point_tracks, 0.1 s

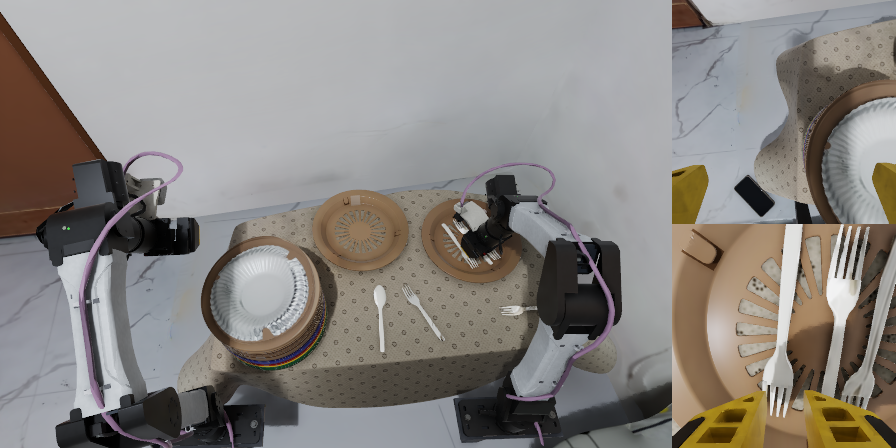R 351 57 1025, -10 36 93, 84 -47 27, 22. L -321 24 739, -2 6 100, 100 -4 2, 94. Camera 943, -1 -55 -83
0: (495.0, 230.3, 0.913)
1: (467.1, 250.4, 1.019)
2: (479.3, 242.4, 1.030)
10: (129.7, 234.9, 0.619)
11: (193.1, 235.8, 0.740)
12: (130.4, 238.7, 0.738)

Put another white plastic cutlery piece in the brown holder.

0: (504.3, 236.2, 0.892)
1: (480.5, 261.2, 0.994)
2: (490.4, 249.7, 1.007)
10: (129.7, 235.0, 0.619)
11: (193.1, 235.8, 0.740)
12: (130.4, 238.7, 0.738)
